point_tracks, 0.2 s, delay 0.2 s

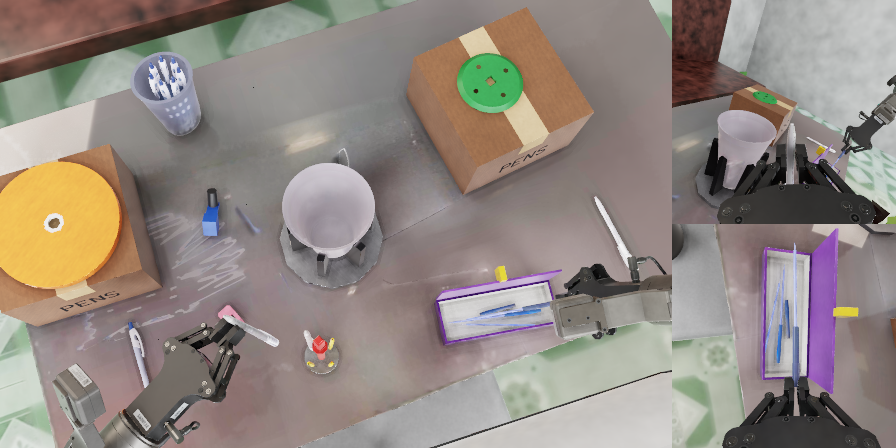R 298 101 959, -44 10 89, -20 -98 1, 4. L -113 114 797, 68 -73 12, 67 54 -52, 9. Camera 1045, 0 -28 -96
0: (638.5, 301.0, 0.852)
1: (565.7, 310.3, 0.959)
2: (562.0, 292.4, 0.959)
10: (153.3, 412.7, 0.782)
11: (239.7, 337.3, 0.789)
12: (223.6, 320.8, 0.804)

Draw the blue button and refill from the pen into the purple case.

0: (638.6, 301.7, 0.853)
1: (566.1, 309.9, 0.960)
2: (562.9, 295.0, 0.960)
10: (159.6, 437.8, 0.801)
11: (252.5, 374.5, 0.816)
12: (242.1, 360.6, 0.822)
